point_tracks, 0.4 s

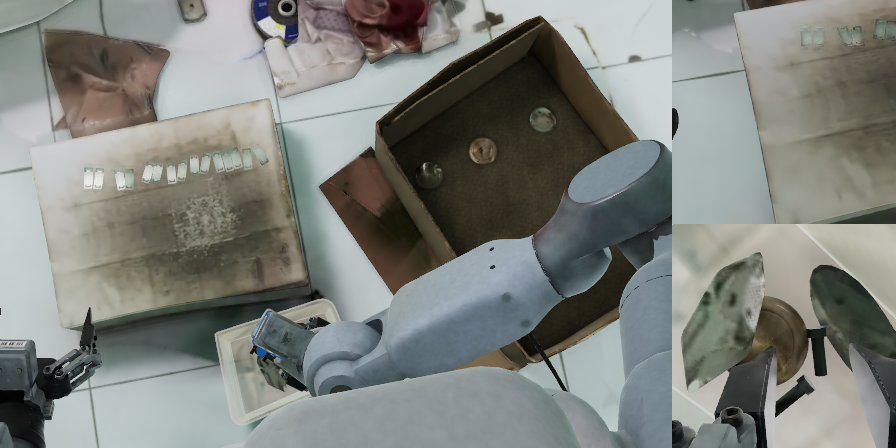R -55 169 1404, -22 5 97, 46 -88 15, 32. L -331 96 1181, 0 -72 70, 100 0 0, 101. Camera 1440, 0 -17 -98
0: (312.8, 355.4, 1.287)
1: (286.1, 366.3, 1.400)
2: (303.8, 332.2, 1.408)
10: (23.6, 396.2, 1.097)
11: (98.6, 308.2, 1.181)
12: (-8.1, 308.6, 1.180)

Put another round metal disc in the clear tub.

0: (321.7, 341.5, 1.247)
1: (289.0, 361.7, 1.358)
2: (315.9, 310.0, 1.369)
10: (23.7, 396.3, 1.097)
11: (98.7, 308.4, 1.181)
12: (-8.0, 308.7, 1.181)
